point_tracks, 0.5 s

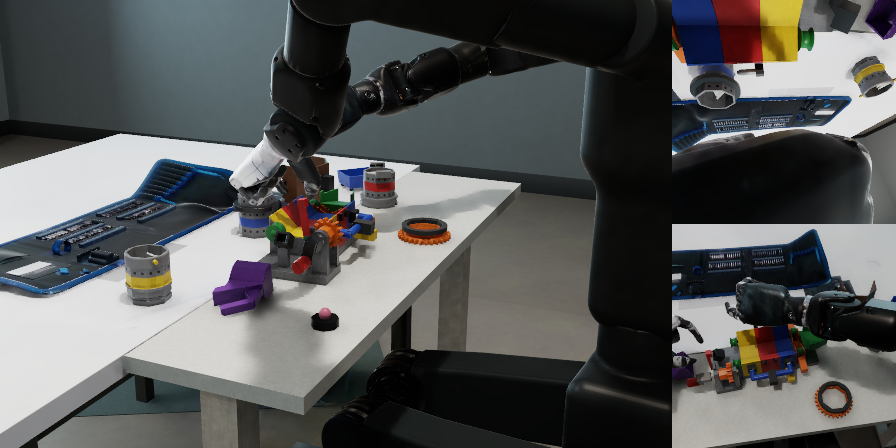R -86 -116 1334, -73 64 25, -23 12 -97, 64, tips -34 76 169, -36 156 179, -33 94 115, -52 95 113, -70 99 108. L -53 -43 1211, 42 53 74, -78 -21 59, 39, tips 3 88 165, 5 148 178, 14 99 111, 32 102 111, 50 107 111. Camera 466, 0 -95 -30
0: (336.9, 95.0, 1.303)
1: (287.4, 147.1, 1.374)
2: (271.3, 149.1, 1.293)
3: (-0.034, 0.076, 0.169)
4: (-0.036, 0.156, 0.179)
5: (-0.033, 0.094, 0.115)
6: (-0.052, 0.095, 0.113)
7: (-0.070, 0.099, 0.108)
10: (256.0, 140.7, 1.122)
11: (282.0, 189.1, 1.228)
12: (314.3, 197.1, 1.193)
13: (0.003, 0.088, 0.165)
14: (0.005, 0.148, 0.178)
15: (0.014, 0.099, 0.111)
16: (0.032, 0.102, 0.111)
17: (0.050, 0.107, 0.111)

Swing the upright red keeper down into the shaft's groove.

0: (337.1, 95.2, 1.303)
1: (288.3, 147.7, 1.376)
2: (271.4, 149.9, 1.290)
3: (-0.034, 0.077, 0.169)
10: (262.0, 158.7, 1.136)
11: (287.8, 204.4, 1.243)
12: (322.3, 213.3, 1.204)
